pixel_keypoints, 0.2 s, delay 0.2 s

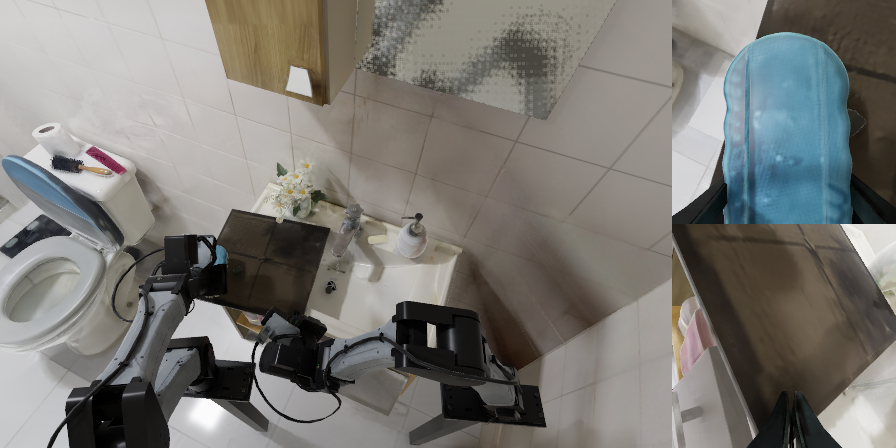R -95 217 894, -27 -40 87, 58 -79 -18, 5. L -297 126 909, -1 4 100, 100 -4 2, 59. Camera 886, 1 -56 -83

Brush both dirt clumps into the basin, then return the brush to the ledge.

R471692506458649508465633506 L366594531394584525378583528
